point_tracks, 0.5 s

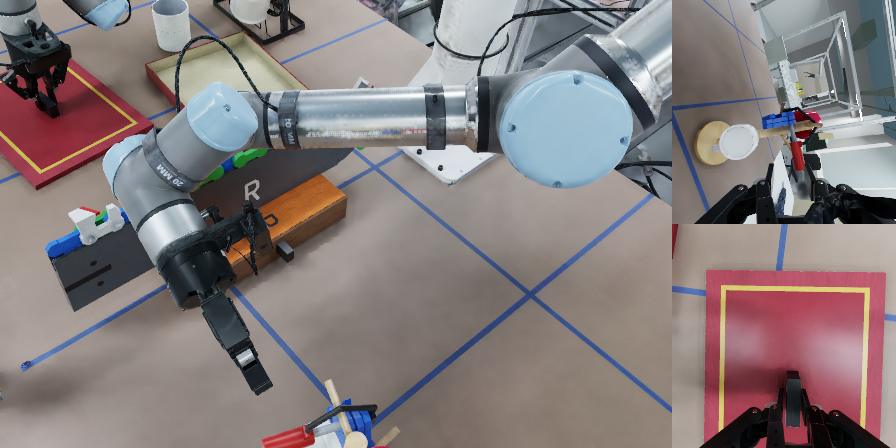R -596 -253 1329, -7 66 75, -69 51 -52, 26. L -84 170 705, 53 80 -29, 3 -36 -93, 44. Camera 904, 7 -66 -75
0: (29.5, 50.8, 1.240)
1: (56.1, 96.6, 1.341)
2: (35.6, 105.7, 1.318)
10: (207.0, 288.9, 0.739)
11: (256.4, 376.1, 0.675)
12: (261.2, 383.7, 0.735)

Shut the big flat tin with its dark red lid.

0: (34.8, 36.6, 1.195)
1: (56.0, 87.7, 1.290)
2: (46.8, 91.8, 1.280)
10: (207.1, 288.9, 0.740)
11: (256.4, 376.1, 0.675)
12: (261.2, 383.8, 0.735)
